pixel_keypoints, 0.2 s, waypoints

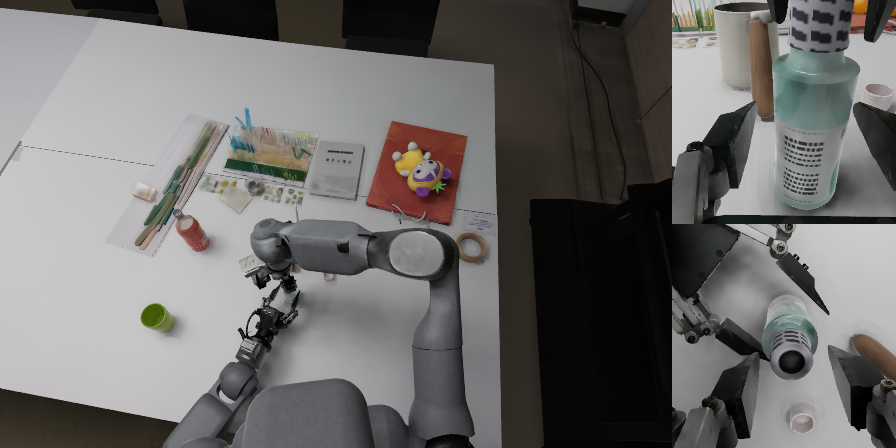R -140 174 1178, 1 46 89, -46 -79 41, 47. L -141 198 1231, 38 -73 57, 92 33 -19, 61. Camera 1238, -2 -46 -89

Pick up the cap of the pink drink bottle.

R447566498457605496446572499 L435649500467606499441589501
